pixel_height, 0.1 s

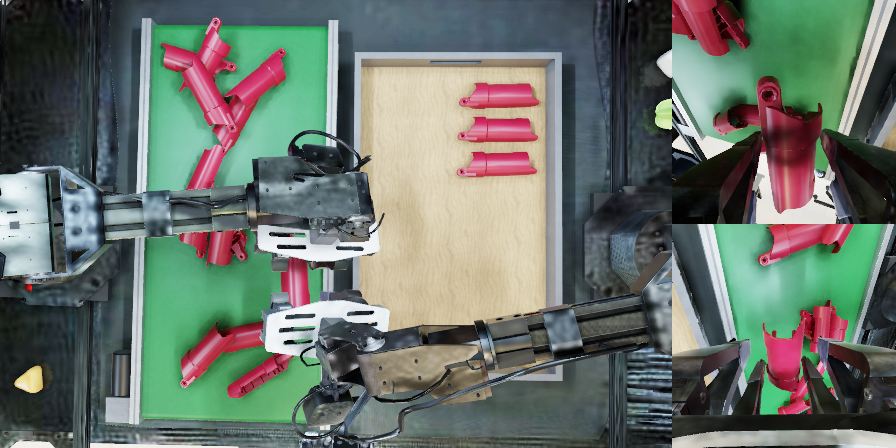R -65 711 -79, -42 89 17, -90 -43 2, 60. L -73 731 -31, -35 89 -30, 93 36 -2, 39. Camera 885, -3 100 3, 100 3 0

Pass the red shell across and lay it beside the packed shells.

R293302165500500503499 L296263155500500500461
